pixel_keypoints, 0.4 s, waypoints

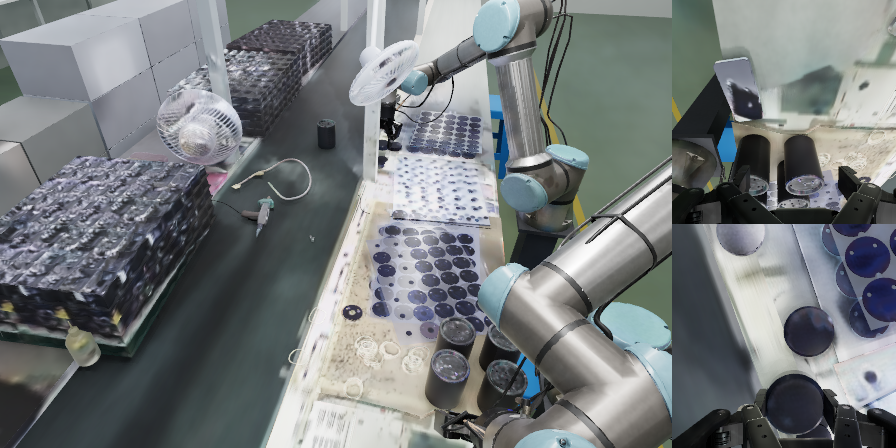R 173 -302 1638, 0 79 61, 83 34 -44, 56. L 220 305 667, 8 27 96, -98 -14 12, 88. Camera 812, 0 -79 -61

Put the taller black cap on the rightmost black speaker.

R548333499538375497554382500 L665820500
